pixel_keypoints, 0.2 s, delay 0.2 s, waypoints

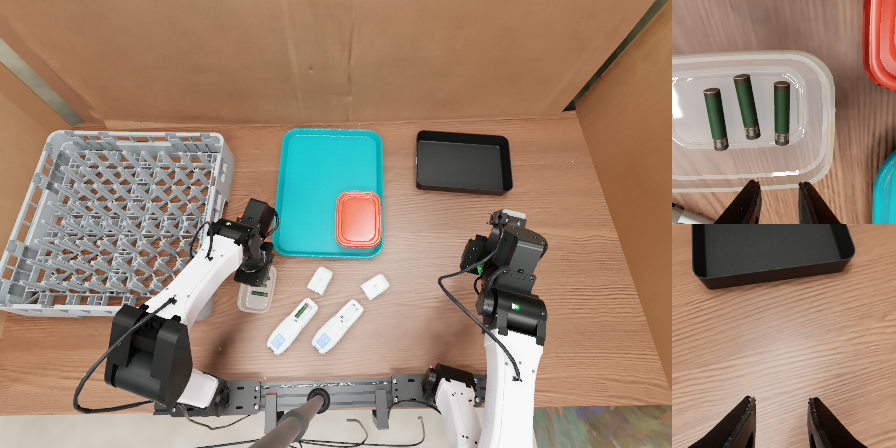R 306 37 747, 20 -38 90, 97 23 -12, 21. L -183 117 891, 1 38 92, 20 -91 37, 19. Camera 945, -1 -37 -93

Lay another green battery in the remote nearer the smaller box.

R659569500635523500658531499 L417552524430560523425586520
